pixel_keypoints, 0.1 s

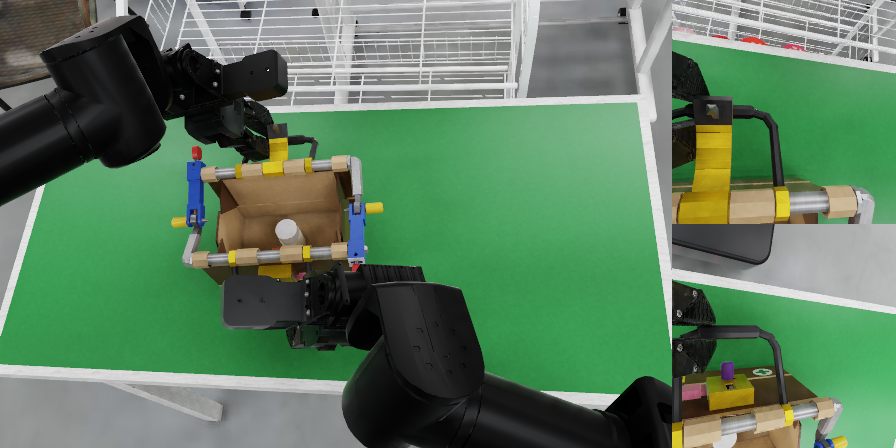R -52 123 787, -35 24 90, -3 -97 25, 10. L -95 -120 924, 41 19 89, 5 97 -23, 13. Camera 915, -16 -41 -90

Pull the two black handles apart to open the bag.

R492650513460669515459646510 L388330509434389507434369505
